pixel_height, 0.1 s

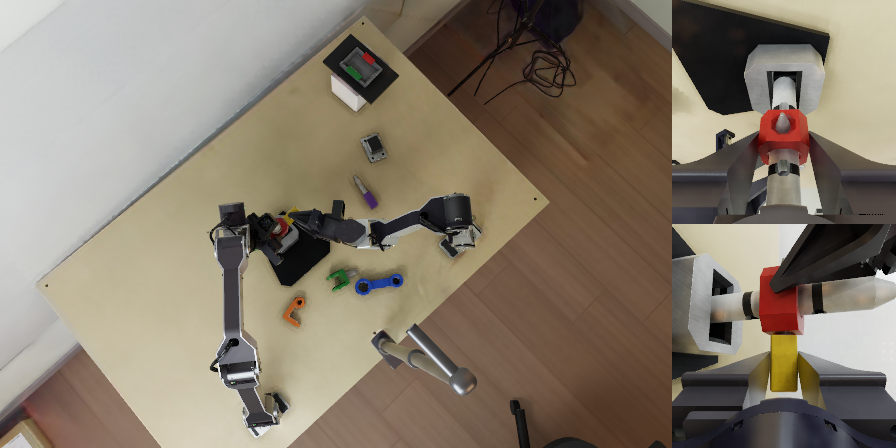R -108 1389 284, -92 22 32, -17 -97 19, 22. L -157 1384 246, 37 87 32, -66 0 75, 42. Camera 1495, 0 98 19, 100 0 0

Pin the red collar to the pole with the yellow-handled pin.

R292220103499498500485 L274231109501501500485
